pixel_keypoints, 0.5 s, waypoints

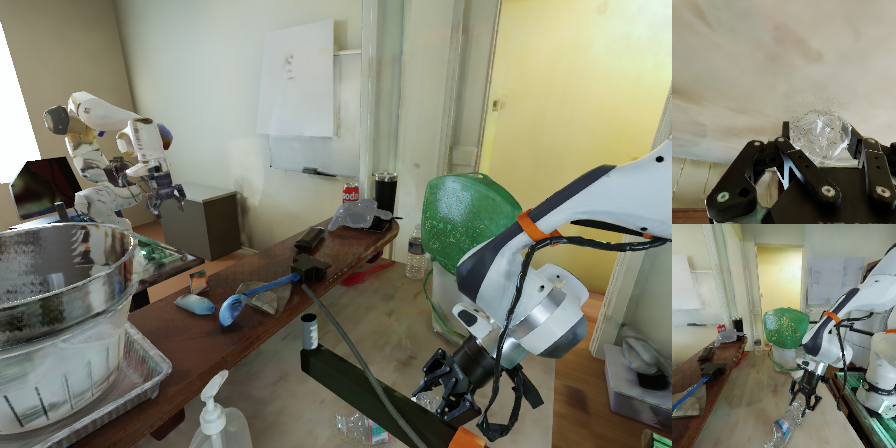R 162 345 623, -63 75 22, 7 34 -94, 60. Camera 580, 0 -94 -34

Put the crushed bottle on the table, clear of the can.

R624721512576769481583797540
